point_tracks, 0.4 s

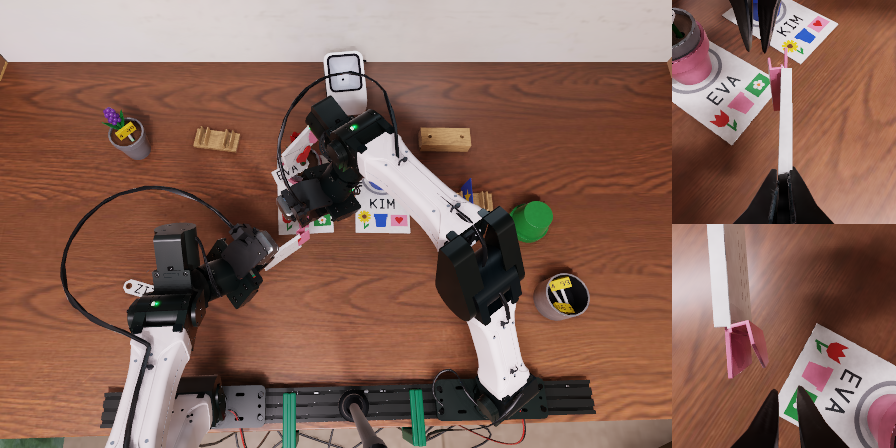R -44 -15 850, -44 51 74, -55 -80 23, 10. L -122 63 808, 59 -21 78, 60 76 -25, 6. Camera 926, 3 -33 -94
0: (341.5, 177.8, 0.762)
1: (316.7, 222.7, 0.847)
2: (307.9, 209.5, 0.854)
10: (211.4, 280.9, 0.714)
11: (270.4, 265.6, 0.805)
12: (261.9, 253.8, 0.811)

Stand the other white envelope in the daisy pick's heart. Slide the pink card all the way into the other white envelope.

0: (341.0, 181.9, 0.788)
1: (317.8, 226.7, 0.871)
2: (309.2, 214.2, 0.879)
10: (211.4, 280.9, 0.715)
11: (269.3, 264.1, 0.806)
12: (262.8, 255.2, 0.811)
